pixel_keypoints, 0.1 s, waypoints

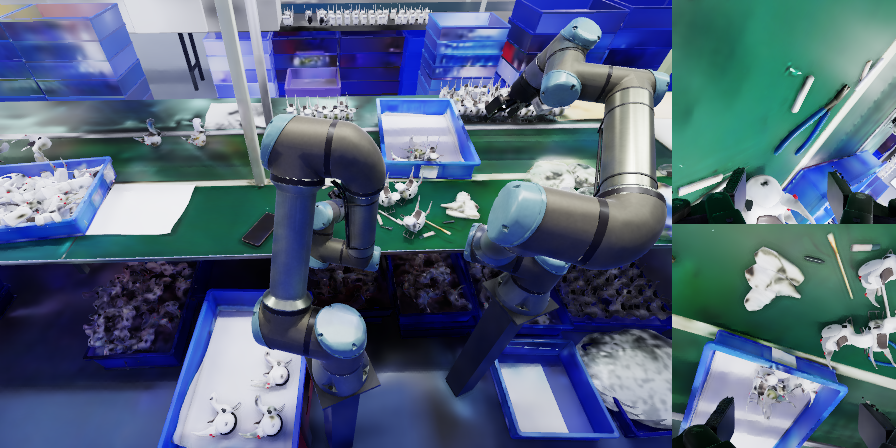R 493 -326 1038, -18 31 93, -93 25 -26, 87. L 45 -65 1237, 31 -15 94, -51 -86 3, 62. Camera 927, 0 -71 -71

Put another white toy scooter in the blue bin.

R686302500674338501644346499 L522474509529449502539484506
